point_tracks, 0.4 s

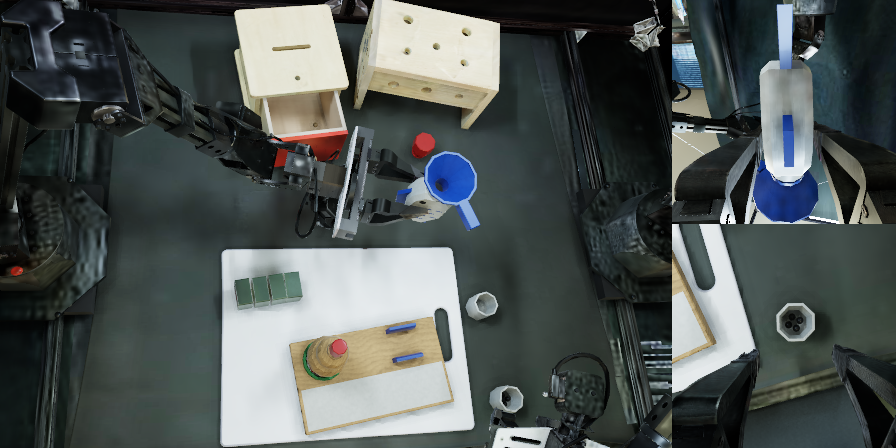R 250 265 807, -6 -17 98, 97 22 10, 56. L 116 -36 781, 97 21 11, 16 -92 35, 33. Camera 863, 17 -32 -93
0: (556.7, 468.6, 0.689)
1: (492.6, 412.8, 0.803)
2: (545.2, 423.4, 0.811)
10: (335.2, 177.0, 0.769)
11: (425.6, 178.9, 0.791)
12: (421.2, 215.1, 0.772)

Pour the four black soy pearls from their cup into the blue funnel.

0: (545.4, 451.4, 0.723)
1: (485.7, 400.1, 0.838)
2: (536.4, 410.7, 0.845)
10: (335.2, 177.0, 0.769)
11: (425.1, 183.0, 0.788)
12: (421.8, 210.9, 0.774)
